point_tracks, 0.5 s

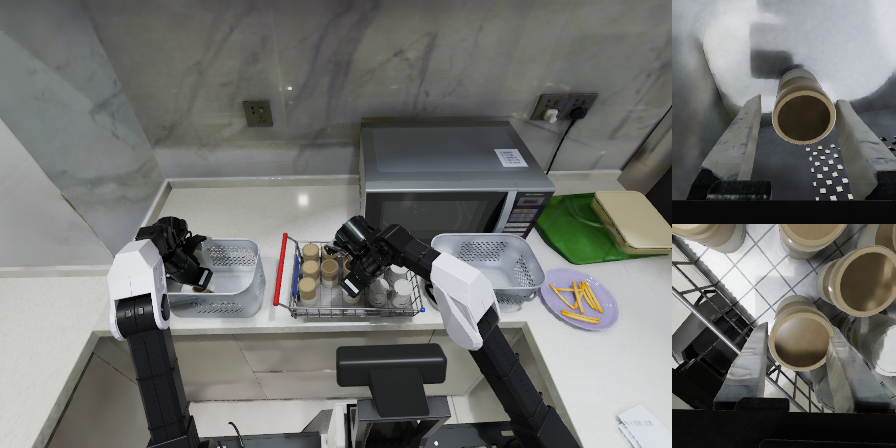R 44 149 820, -26 46 85, 67 -55 50, 46. L -366 164 885, 7 52 85, 97 18 -18, 57. Camera 835, -1 -69 -73
0: (370.2, 266.4, 0.718)
1: (345.0, 292.0, 0.803)
2: (362.1, 275.2, 0.836)
10: (179.7, 266.2, 0.783)
11: (213.4, 287.5, 0.878)
12: (188.1, 281.5, 0.892)

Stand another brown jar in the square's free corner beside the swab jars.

0: (370.2, 267.3, 0.722)
1: (343.8, 294.4, 0.804)
2: (363.5, 274.9, 0.843)
10: (180.5, 268.6, 0.787)
11: (209.7, 288.4, 0.884)
12: (193.4, 284.6, 0.893)
